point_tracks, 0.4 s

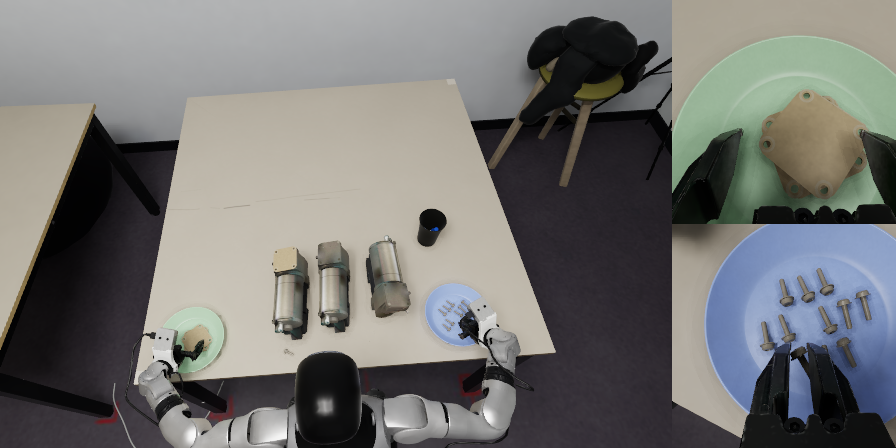R 352 275 1133, -30 -8 95, 88 -41 24, 10. L -415 323 1140, 17 -33 93, 98 14 -13, 81. Camera 1174, -2 -52 -85
0: (491.5, 337.7, 1.018)
1: (458.4, 325.5, 1.129)
2: (467.2, 320.4, 1.136)
10: (163.7, 367.8, 1.028)
11: (204.6, 342.6, 1.133)
12: (170.9, 336.3, 1.146)

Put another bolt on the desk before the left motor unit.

0: (479.3, 336.9, 1.011)
1: (446.4, 325.5, 1.119)
2: (451.7, 321.4, 1.125)
10: (163.7, 367.8, 1.028)
11: (204.9, 342.7, 1.133)
12: (170.8, 336.2, 1.146)
